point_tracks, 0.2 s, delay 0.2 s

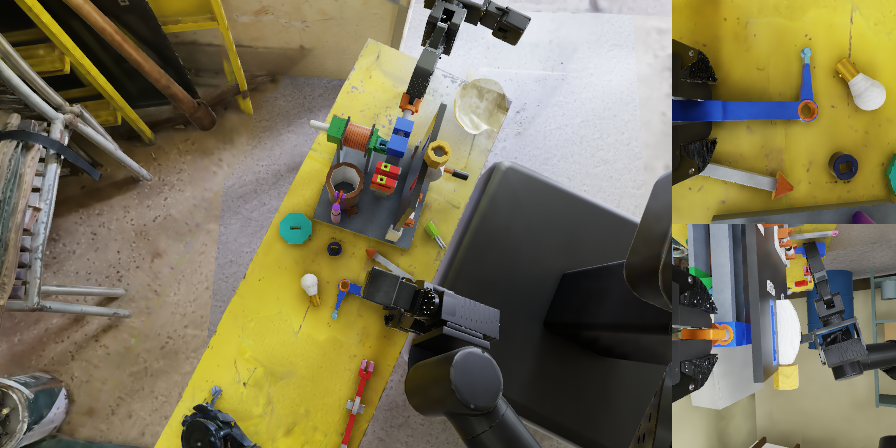R 124 -202 765, -39 90 -19, -3 -21 -98, 10. L 111 149 883, -24 10 97, 34 -93 18, 18. Camera 913, 0 -20 -98
0: (439.5, 36.7, 0.788)
1: (412.0, 102.7, 0.780)
2: (414.4, 94.0, 0.751)
10: (423.0, 309.4, 0.767)
11: (399.0, 294.7, 0.886)
12: (392.6, 314.1, 0.880)

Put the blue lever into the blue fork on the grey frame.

0: (441.0, 34.2, 0.788)
1: (413.3, 98.8, 0.776)
2: (415.0, 93.0, 0.756)
10: (429.3, 310.7, 0.739)
11: (401.8, 298.0, 0.857)
12: (398.2, 308.6, 0.854)
